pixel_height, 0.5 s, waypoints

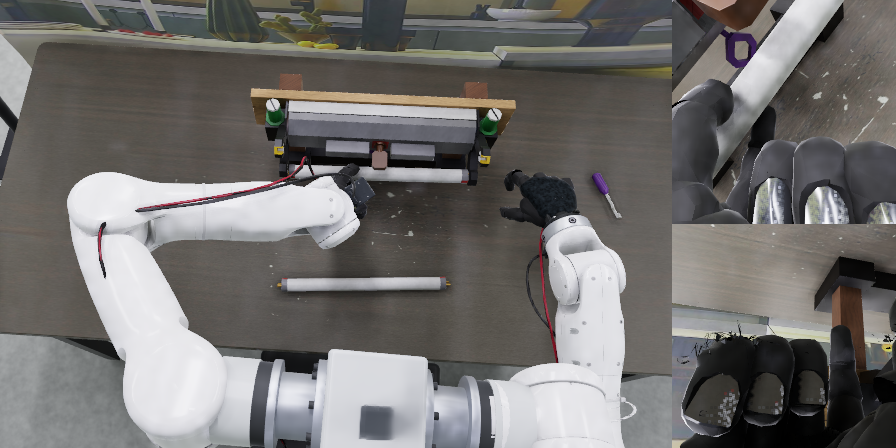R 343 1073 440, -56 80 22, -27 7 -96, 33, tips -1 -134 204, 2 -172 196, 2 -128 109, 15 -127 98, 24 -125 89. L 53 1068 487, 31 14 94, 11 98 -19, 22, tips -11 143 190, -5 168 185, -18 123 105, -6 123 92, 0 126 80. Camera 1253, 1 94 34, 100 -1 0

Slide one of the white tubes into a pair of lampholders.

R510199181500500500502t500500500i500500500r500500500 L356174186536500498478t499500500i500500500r500500500
